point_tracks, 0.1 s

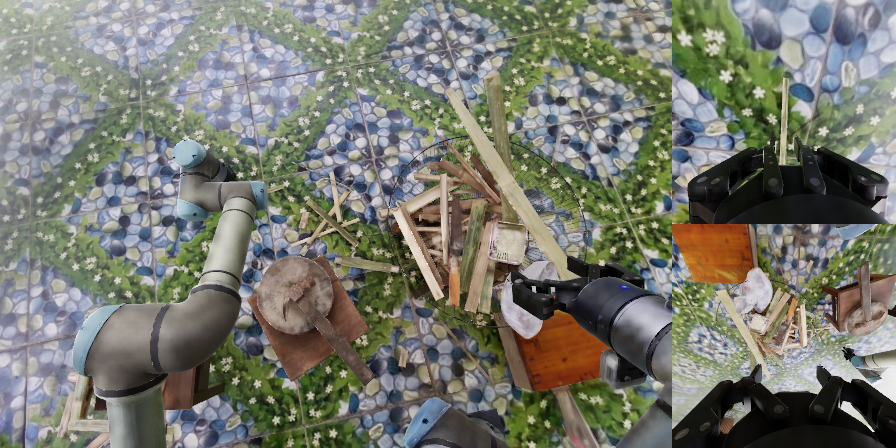R 316 70 549, -9 -25 96, -98 21 -4, 88. L -320 -108 1185, 16 21 97, -31 -92 25, 32. Camera 1180, 0 -27 -96
0: (604.2, 305.4, 0.433)
1: (573.7, 261.6, 0.551)
2: (507.2, 276.7, 0.547)
10: (223.4, 179.9, 1.070)
11: (238.2, 184.7, 1.192)
12: (242.1, 198.7, 1.179)

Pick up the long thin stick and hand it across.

10: (223.8, 180.2, 1.073)
11: (238.6, 185.1, 1.195)
12: (242.3, 199.0, 1.182)
